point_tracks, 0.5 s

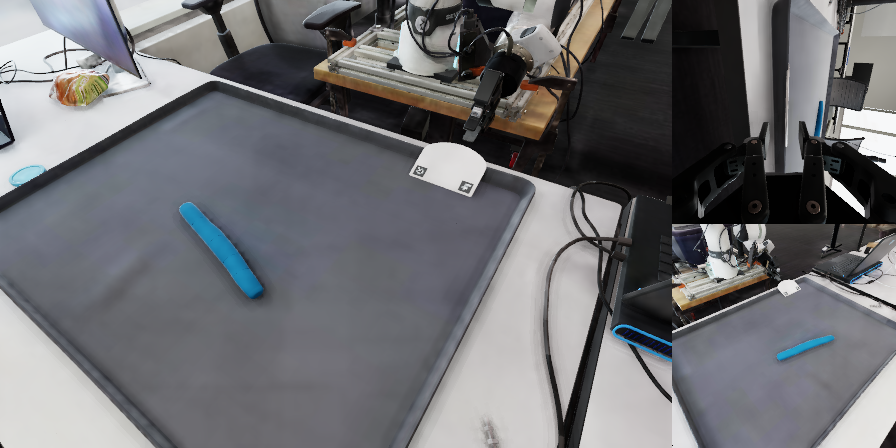R 253 -175 714, -52 83 -20, -27 -38 -88, 35. Camera 461, -6 -69 -72
0: (498.4, 82.3, 0.738)
1: (470.0, 139.2, 0.738)
2: (471.2, 121.8, 0.690)

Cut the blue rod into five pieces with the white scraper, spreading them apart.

0: (496.3, 82.0, 0.737)
1: (469.2, 138.8, 0.734)
2: (470.4, 120.6, 0.686)
